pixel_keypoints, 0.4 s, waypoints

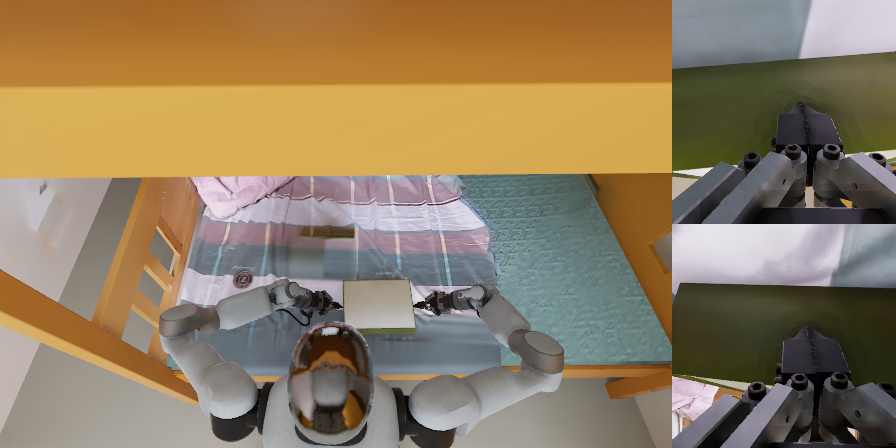R 312 330 1446, -71 26 66, -10 88 -46, 0. L 21 333 1440, 70 31 64, -3 -88 47, 0. Camera 1428, 0 -55 -83

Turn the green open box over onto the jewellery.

R609615492581611498581632485 L479616487501612494502635480
